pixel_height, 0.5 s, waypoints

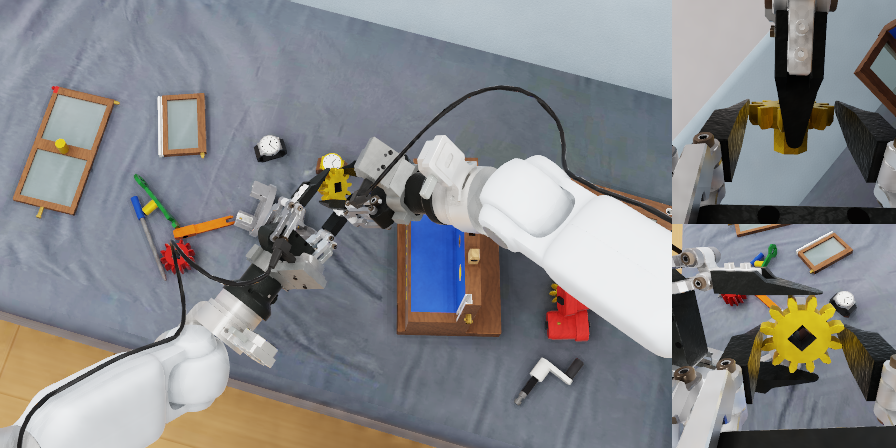R -2 1189 450, -70 65 30, 44 7 89, 48. L 1 1188 449, 61 -11 78, 56 75 -34, 55. Camera 1417, 0 95 32, 100 0 0

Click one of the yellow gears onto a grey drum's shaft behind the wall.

R335187227500500500457 L337186230499499500449
